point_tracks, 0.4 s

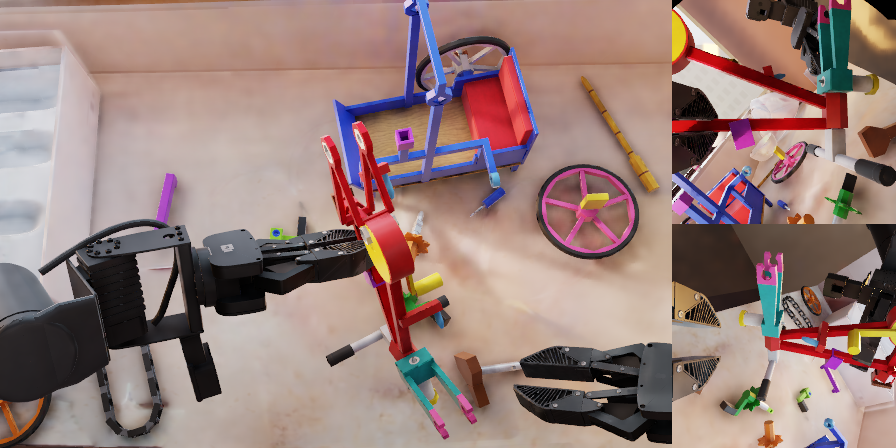R 201 157 746, -84 4 54, 36 -70 62, 28. L 29 25 727, 95 -16 28, -32 -38 87, 12. Camera 909, -6 -33 -94
0: (657.7, 386.6, 0.681)
1: (526.8, 396.2, 0.731)
2: (536.0, 357.9, 0.760)
10: (246.9, 270.0, 0.694)
11: (358.9, 242.4, 0.741)
12: (370.2, 255.5, 0.713)

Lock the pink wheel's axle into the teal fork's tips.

0: (656.3, 275.5, 0.681)
1: (554.1, 318.1, 0.768)
2: (561.0, 278.0, 0.790)
10: (195.5, 227.8, 0.760)
11: (306.9, 216.4, 0.793)
12: (309.9, 217.5, 0.773)
